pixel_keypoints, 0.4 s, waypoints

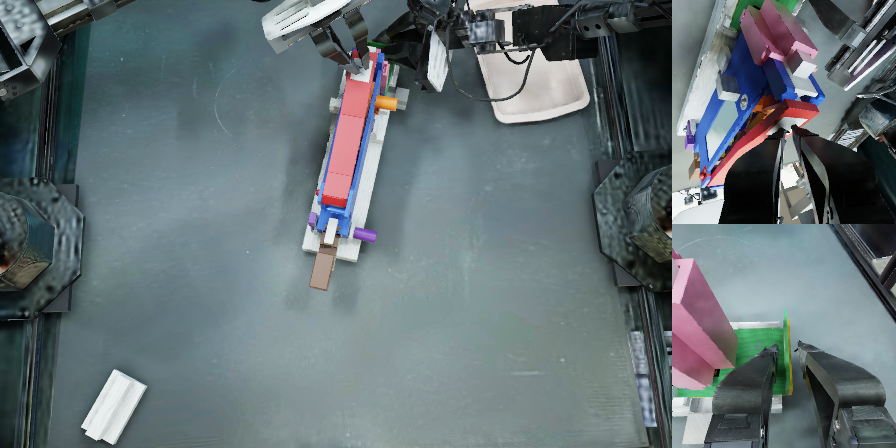R 63 -260 906, -85 -5 52, 21 -95 25, 11. L 30 -199 764, 43 45 78, 88 -42 -23, 0. Camera 874, -1 -24 -97

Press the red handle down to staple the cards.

R620227499541251500545228499 L475142428533244435518257437
